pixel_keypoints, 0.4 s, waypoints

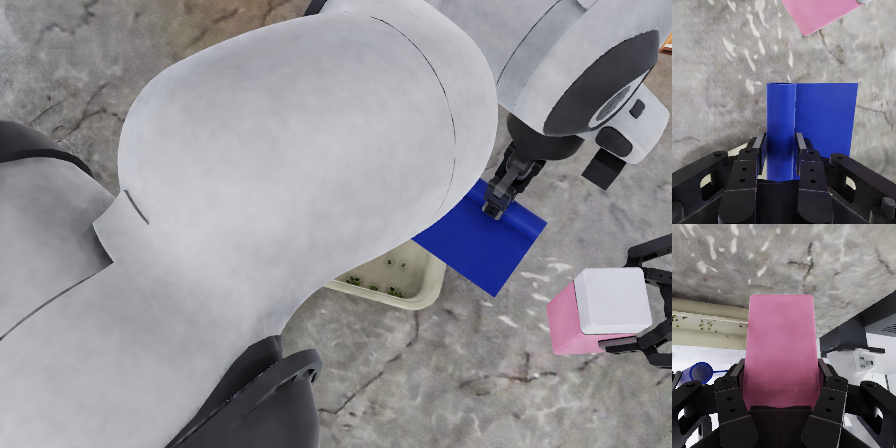R 283 92 727, -84 22 50, 3 93 -37, 56. L 183 -32 767, -15 54 83, -59 62 -51, 25. Camera 871, 0 -37 -93

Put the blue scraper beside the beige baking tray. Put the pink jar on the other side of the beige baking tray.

R881602500768607490774657510 L758356640719464629722446613
